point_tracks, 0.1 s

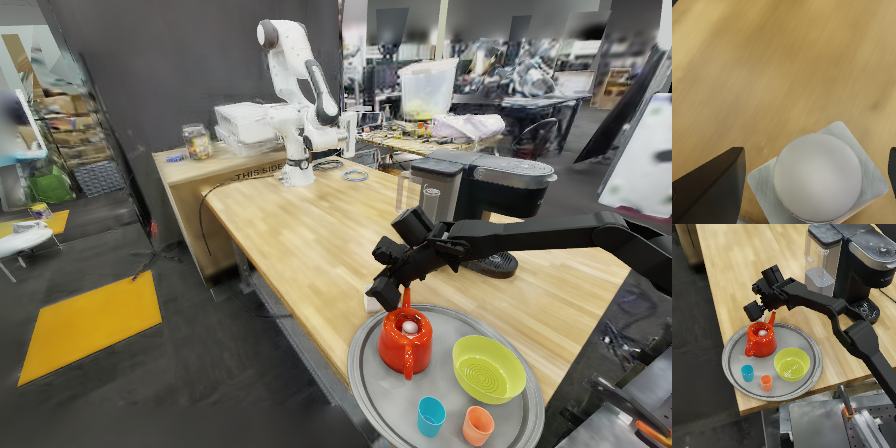R 91 149 643, -61 50 62, 46 -42 79, 50. Camera 528, -4 -87 -50
0: (413.4, 265.8, 0.569)
1: (368.8, 295.3, 0.615)
2: (378.9, 277.8, 0.670)

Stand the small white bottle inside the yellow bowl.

0: (413.4, 265.8, 0.569)
1: (371.3, 291.0, 0.628)
2: (376.7, 281.5, 0.658)
